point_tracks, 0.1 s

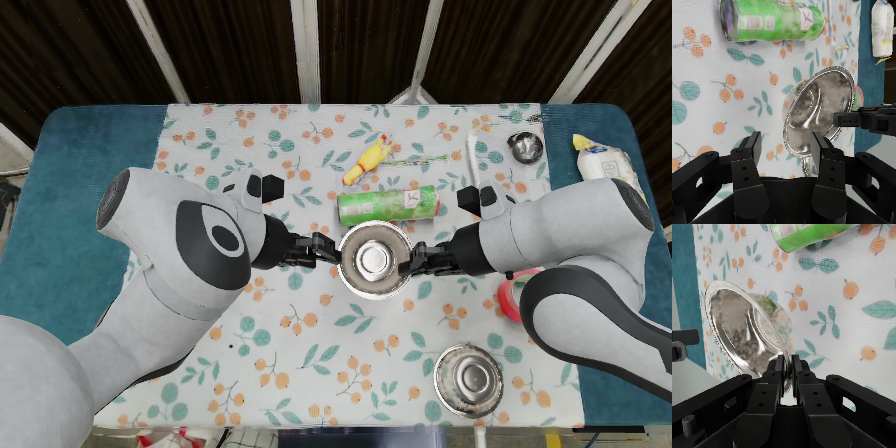R 124 74 713, -65 30 70, 76 26 59, 7. L -25 55 683, 62 25 74, 78 -18 -59, 45. Camera 850, 0 -40 -92
0: (474.1, 250.5, 0.629)
1: (405.4, 267.1, 0.705)
2: (416.1, 270.3, 0.721)
10: (264.1, 242.4, 0.594)
11: (336.6, 255.9, 0.664)
12: (305.2, 261.4, 0.703)

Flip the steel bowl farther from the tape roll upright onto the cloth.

0: (474.0, 250.5, 0.629)
1: (406.7, 267.6, 0.707)
2: (414.7, 270.0, 0.719)
10: (273.4, 254.3, 0.602)
11: (344.2, 259.4, 0.674)
12: (313.0, 261.0, 0.714)
